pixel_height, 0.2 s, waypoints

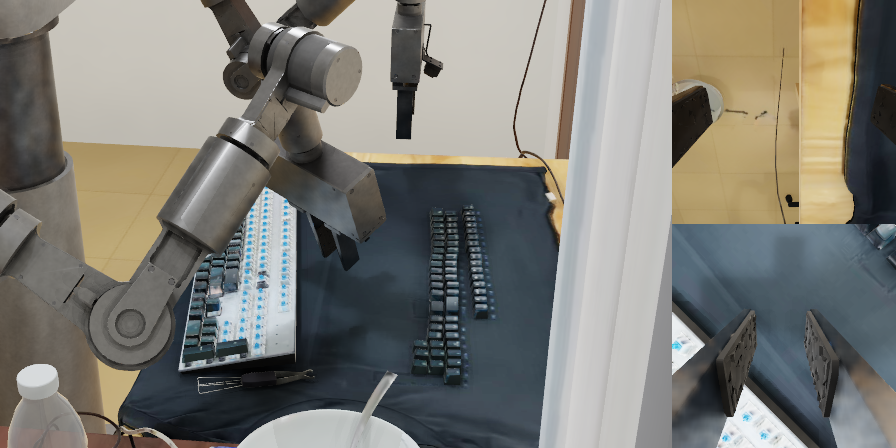R 4 642 1161, 21 91 35, 70 11 -71, 27. L 111 659 1630, -1 100 0, -11 0 -99, 94. Camera 713, 0 46 89, 100 0 0

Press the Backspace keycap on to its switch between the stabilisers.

R386257068506471492499 L405120051500500500499
